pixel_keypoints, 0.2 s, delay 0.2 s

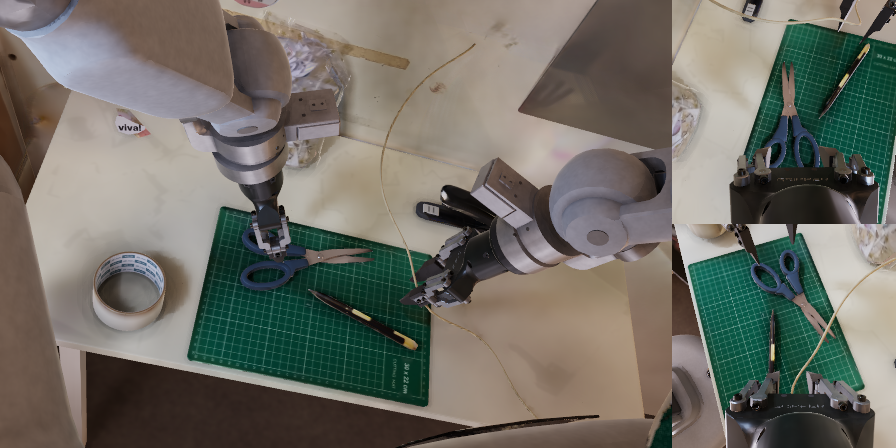R 93 80 925, -53 33 78, 40 -71 58, 32. L -73 15 917, 6 48 87, 19 85 -48, 59. Camera 846, 27 -52 -81

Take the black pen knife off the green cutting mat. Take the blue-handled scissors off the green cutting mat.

R631573486558641487574592488 L437435507455553507446476505
